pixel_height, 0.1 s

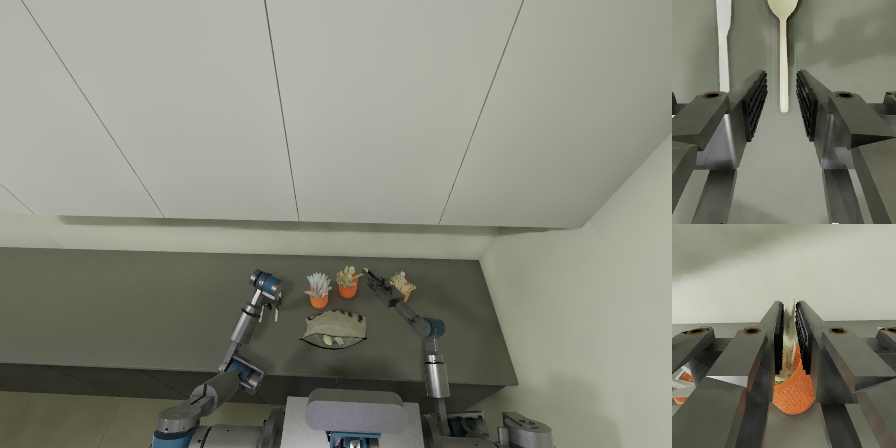R 121 1076 692, -46 31 83, 87 36 35, 10. L -295 1211 596, -2 98 17, 100 2 5, 24. Camera 1283, -1 74 67, 100 1 0

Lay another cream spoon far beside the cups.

R368271219500501500493 L274307071500500500502
